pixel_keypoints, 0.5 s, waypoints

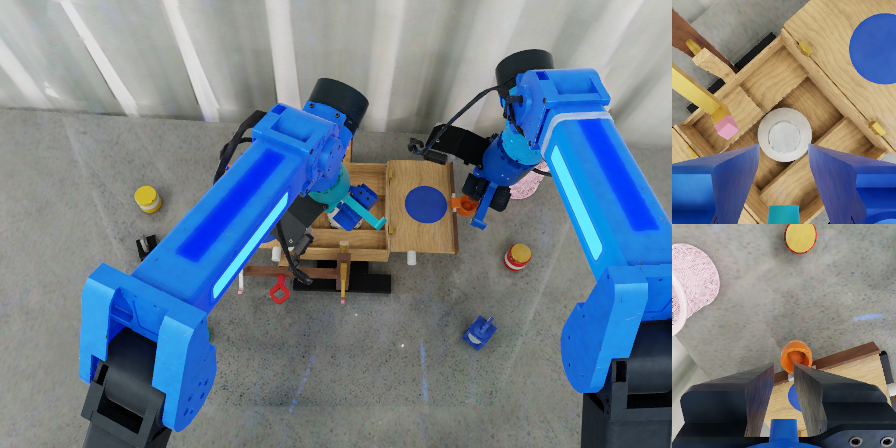R 201 -45 766, -13 32 94, -44 83 -34, 17. L 9 -37 770, 20 20 96, 72 63 -28, 39. Camera 802, 1 -42 -91

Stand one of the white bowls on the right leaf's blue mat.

R678397500645435501635470499 L492435530522485527496453525
